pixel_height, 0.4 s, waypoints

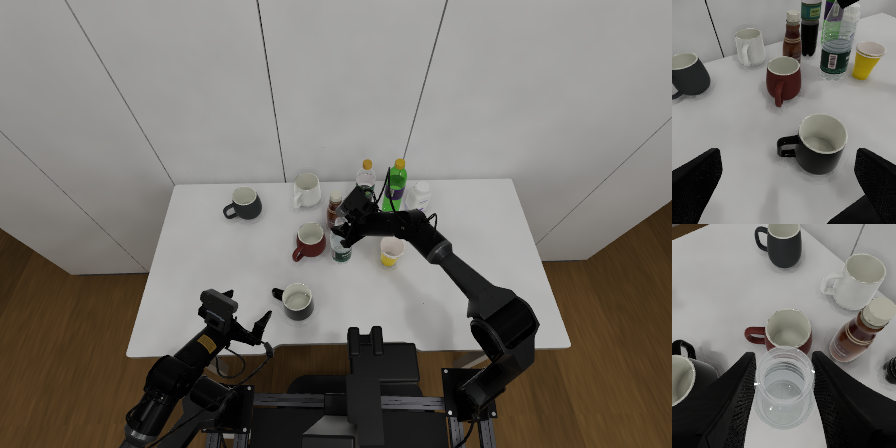R 30 755 473, -65 66 38, 54 5 84, 37. L -185 786 267, 39 52 76, 89 0 -46, 100. Camera 991, 2 85 53, 100 -2 0

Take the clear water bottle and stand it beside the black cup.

R330228280507458507463 L288278218501521499500
